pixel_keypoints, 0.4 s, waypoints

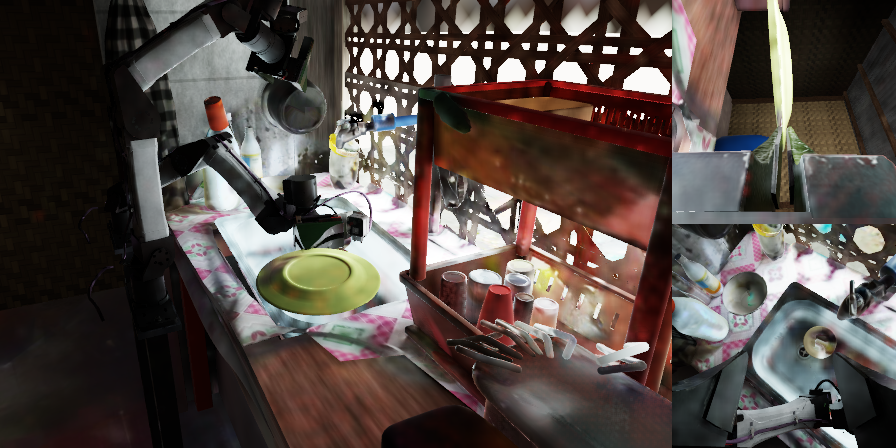R -110 -323 1186, 37 10 92, 86 33 -39, 86. L -51 47 1006, 28 31 -91, -1 -95 -32, 4. Camera 550, 0 -93 -37

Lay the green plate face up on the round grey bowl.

R425257500432280501472296499 L445459539463483552467492554
